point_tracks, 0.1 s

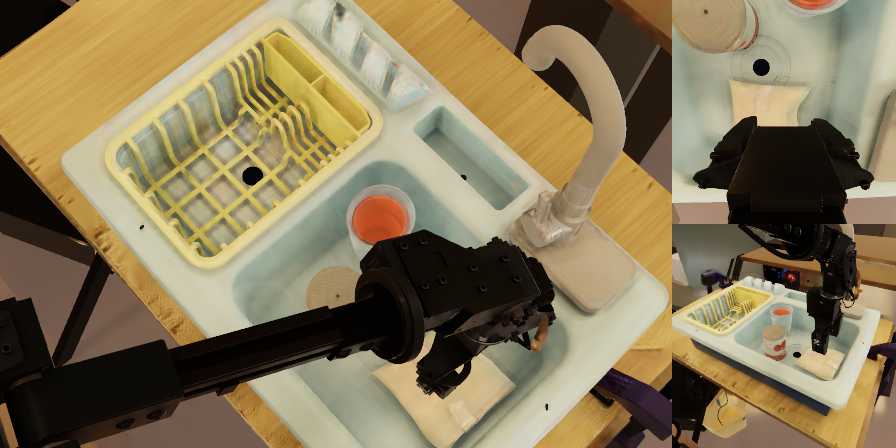R 96 90 675, 2 36 93, 75 -62 23, 49. Camera 733, 0 -37 -93
0: (493.2, 303.1, 0.564)
1: (435.1, 383.6, 0.667)
2: (505.0, 319.7, 0.683)

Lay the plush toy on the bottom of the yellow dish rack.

0: (487.9, 311.6, 0.580)
1: (432.5, 387.0, 0.684)
2: (496.5, 328.5, 0.699)
